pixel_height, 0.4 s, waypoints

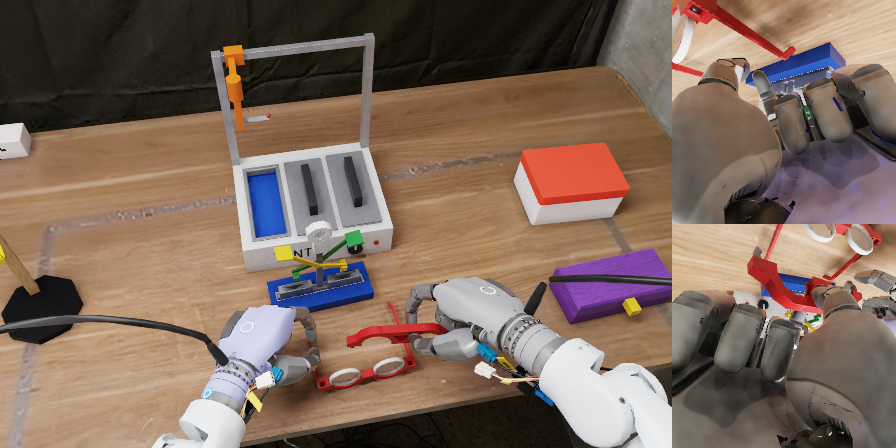R 102 754 395, -47 88 7, -2 7 -100, 10, tips -58 -151 226, -55 -168 227, -30 -142 132, -9 -145 128, 10 -152 121. L -31 830 411, 43 87 22, -23 -13 96, 6, tips -50 164 210, -50 180 213, -24 158 120, -4 160 116, 15 165 107. Camera 885, 0 79 61, 100 0 0

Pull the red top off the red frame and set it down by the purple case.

R491301153501536500490 L315340065501500500501m500500500r500500500
